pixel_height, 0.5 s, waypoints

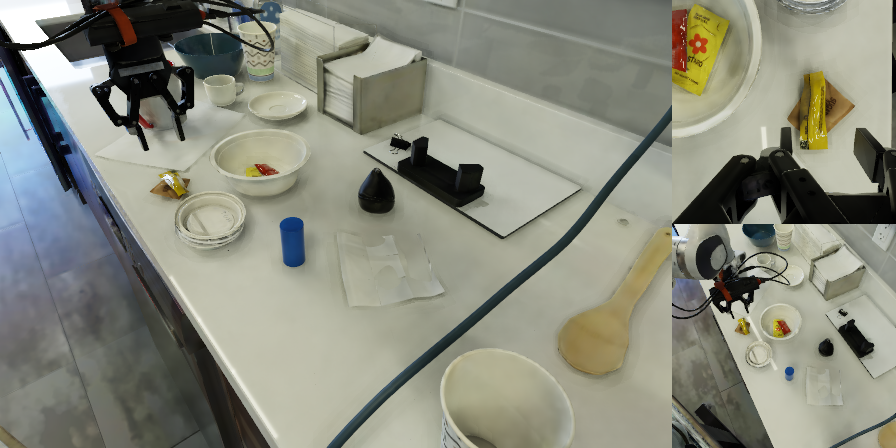R -262 325 607, 12 98 -17, -83 0 -55, 51. Camera 406, 0 63 78, 100 1 0

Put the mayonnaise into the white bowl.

R173178017519494514499
